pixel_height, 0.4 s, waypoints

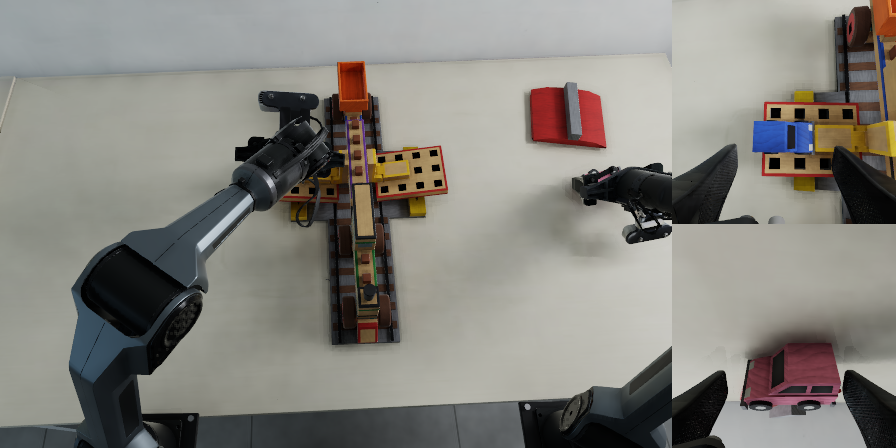R 488 797 471, -11 77 62, -99 0 -17, 95. L -83 696 454, -17 85 50, 98 17 4, 79. Camera 827, 0 90 43, 100 0 0

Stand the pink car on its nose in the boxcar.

R601180024501498500501 L287159131500500500501
